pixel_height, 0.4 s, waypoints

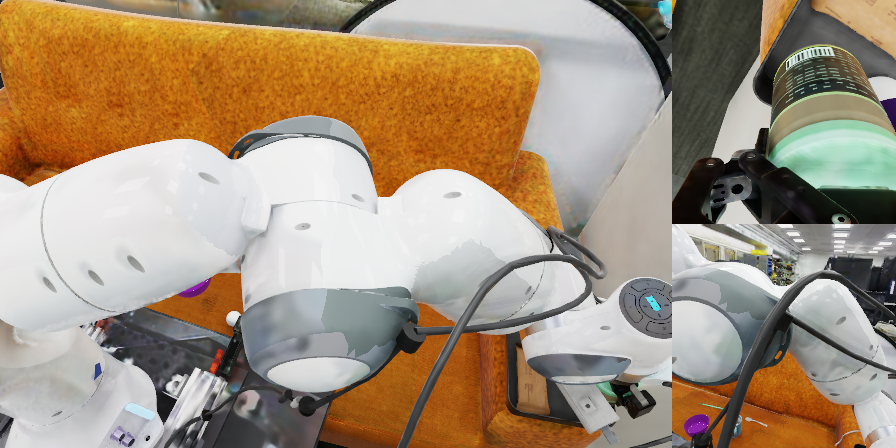R 447 776 275, 31 94 11, -32 -1 95, 83. Camera 1065, 0 79 61, 100 0 0

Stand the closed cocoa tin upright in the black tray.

R602379277500500499460
